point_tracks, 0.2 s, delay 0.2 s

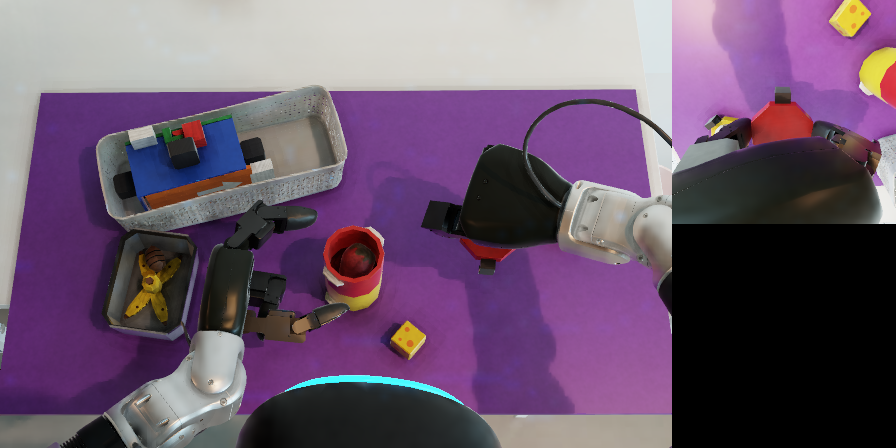R 145 8 826, 1 33 94, -100 -8 4, 55, tips -32 50 137, -33 114 128, -56 41 57. L -13 33 790, 94 -24 22, -31 -87 38, 78, tips 11 38 133, 9 129 136, 44 42 57. Camera 855, -1 -37 -93
0: (510.4, 185.2, 0.712)
1: (527.3, 235.1, 0.824)
2: (448.8, 229.0, 0.827)
3: (-0.032, 0.050, 0.137)
4: (-0.033, 0.114, 0.128)
5: (-0.056, 0.041, 0.057)
10: (193.5, 294.0, 0.763)
11: (306.1, 213.4, 0.808)
12: (339.0, 308.7, 0.771)
13: (0.011, 0.038, 0.133)
14: (0.009, 0.129, 0.136)
15: (0.044, 0.042, 0.057)

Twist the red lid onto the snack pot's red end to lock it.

0: (432.9, 198.8, 0.650)
1: (432.4, 232.7, 0.768)
2: (397.7, 235.2, 0.767)
4: (-0.034, 0.115, 0.128)
10: (193.4, 293.8, 0.763)
11: (305.1, 210.7, 0.810)
12: (339.9, 311.7, 0.770)
